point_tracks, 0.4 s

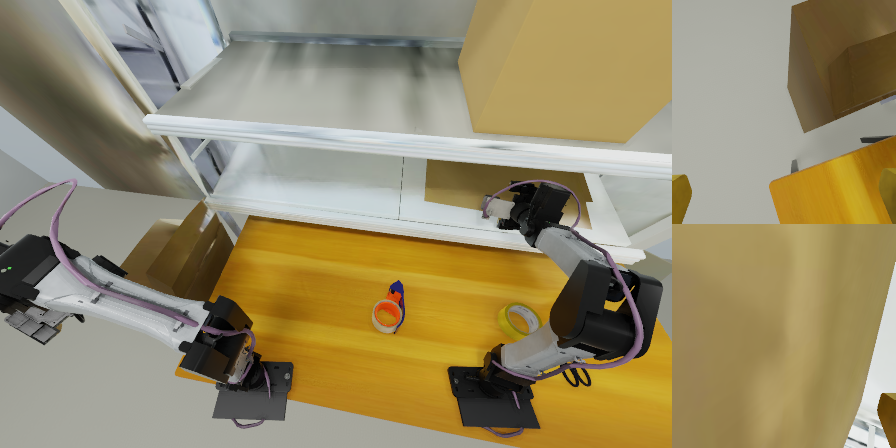R 542 -71 803, 17 -41 90, 4 -91 -42, 89. L -492 147 494, -49 36 79, 44 -68 58, 94. Camera 800, -2 -63 -78
0: (526.7, 216.0, 0.695)
1: (502.1, 217.5, 0.826)
2: (513.1, 184.8, 0.780)
10: (60.3, 290.3, 0.399)
11: (111.2, 276.1, 0.528)
12: (50.6, 326.5, 0.461)

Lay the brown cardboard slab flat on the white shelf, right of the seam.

0: (531.6, 223.6, 0.663)
1: (503.4, 227.7, 0.795)
2: (514.0, 191.9, 0.755)
10: (60.2, 290.2, 0.399)
11: (111.1, 276.0, 0.528)
12: (50.5, 326.4, 0.461)
